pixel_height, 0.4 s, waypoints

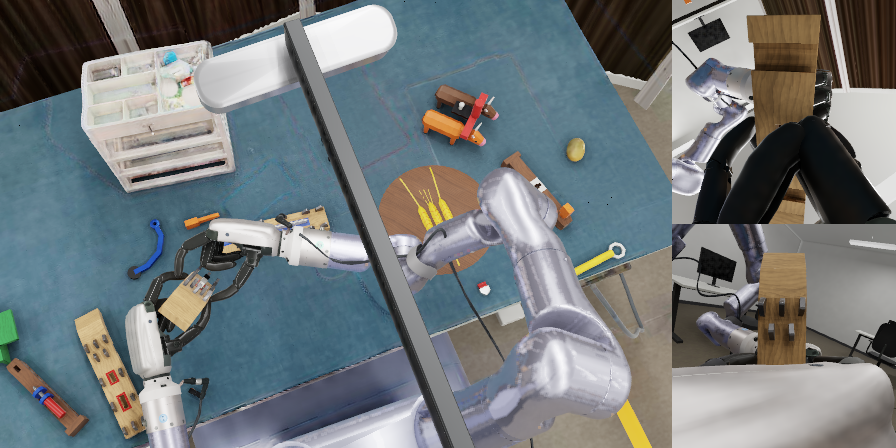R -198 1004 284, -54 -9 -84, -78 -32 53, 52, tips -16 92 122, -32 130 144, -31 74 86, -43 74 67, -58 71 57. L -210 1043 285, 76 -18 63, -65 -35 68, 45, tips 23 91 123, 45 125 144, 34 77 77, 47 83 63, 62 81 51. Camera 1262, 0 94 35, 100 0 0

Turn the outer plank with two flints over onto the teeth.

R206272255501501499506t500500499i500499500m500500500 L194291221501500499455t500499501i500500500
